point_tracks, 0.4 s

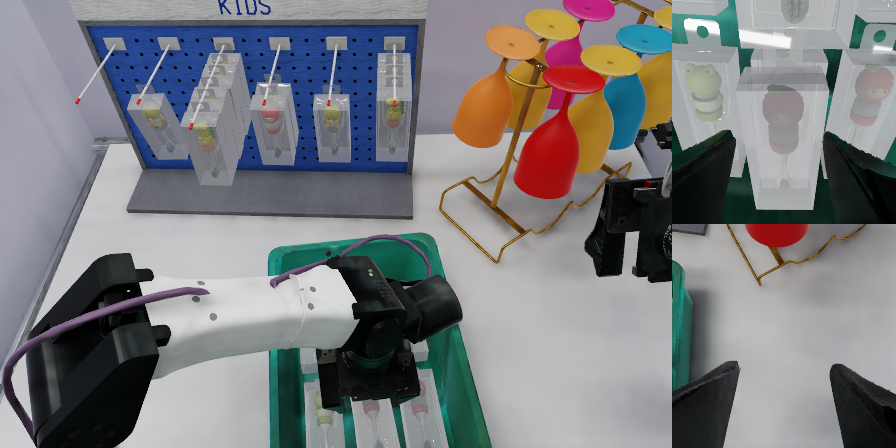R 323 17 594, -4 -30 95, 100 -8 1, 65. L 40 228 708, 0 46 89, 99 -12 6, 66. Camera 751, -4 -65 -76
0: (702.9, 282.8, 0.480)
1: (590.0, 242.3, 0.594)
2: (666.7, 236.0, 0.595)
10: (372.3, 379.5, 0.601)
11: (399.0, 393.0, 0.710)
12: (334.0, 402.3, 0.705)

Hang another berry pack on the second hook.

0: (702.9, 282.8, 0.480)
1: (589.7, 242.4, 0.594)
2: (667.0, 236.0, 0.595)
10: (373.9, 381.5, 0.607)
11: (399.9, 394.5, 0.717)
12: (336.1, 403.8, 0.711)
